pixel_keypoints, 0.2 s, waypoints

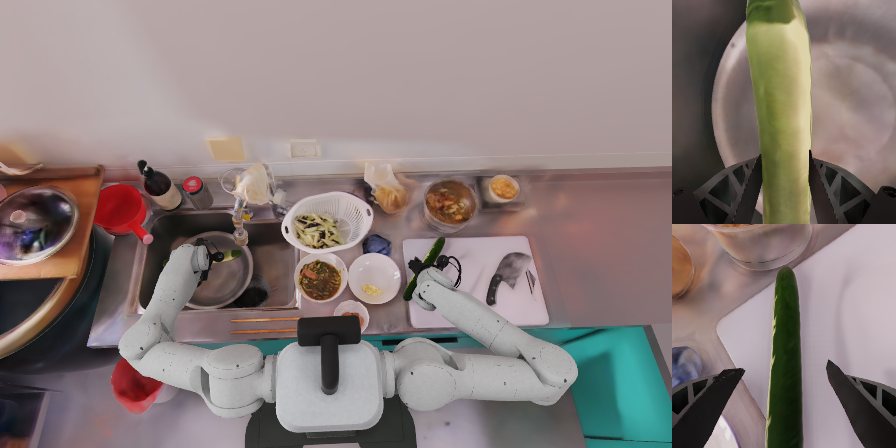R 306 147 1312, 18 -10 98, 82 57 -9, 73. L -476 129 1480, -11 8 99, 13 99 -6, 31. Camera 1537, 1 -45 -89

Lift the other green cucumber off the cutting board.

R593580503581556502602577503 L366552503374556504374547502
